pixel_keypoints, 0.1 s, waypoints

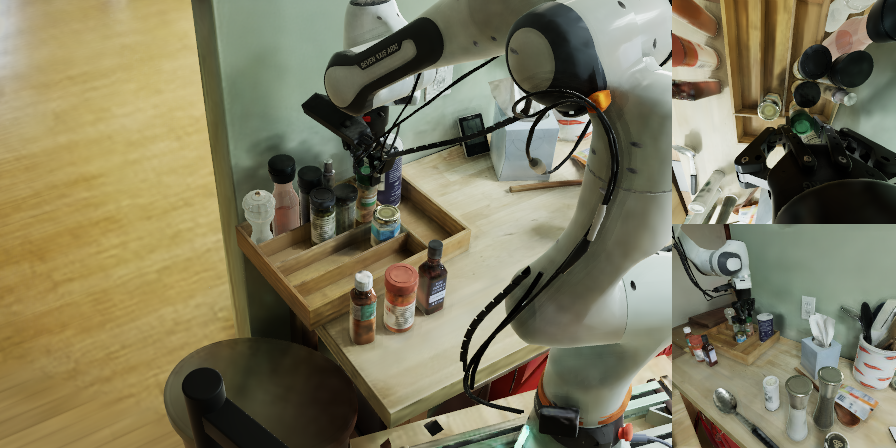R 57 -93 1395, 1 75 66, -62 -51 59, 44. Camera 984, -1 -75 -66

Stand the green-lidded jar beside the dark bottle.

R533296466535386477527378460
